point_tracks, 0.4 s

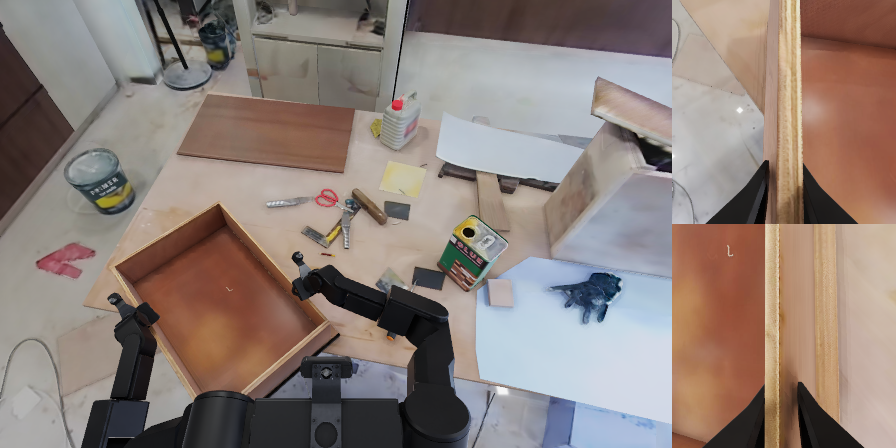R -125 212 1244, -55 34 76, 70 -31 64, 20. L -591 281 1195, -28 1 96, 73 -64 22, 20. Camera 1278, 1 -57 -82
0: (316.1, 281.5, 1.152)
1: (292.2, 292.8, 1.231)
2: (301.8, 287.6, 1.257)
10: (135.3, 324.7, 1.080)
11: (149.1, 310.9, 1.200)
12: (138.0, 319.9, 1.191)

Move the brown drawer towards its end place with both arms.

0: (314.9, 273.1, 1.108)
1: (291.0, 282.0, 1.192)
2: (295.8, 279.2, 1.205)
10: (127.3, 317.7, 1.039)
11: (138.0, 303.9, 1.155)
12: (132.3, 308.4, 1.151)
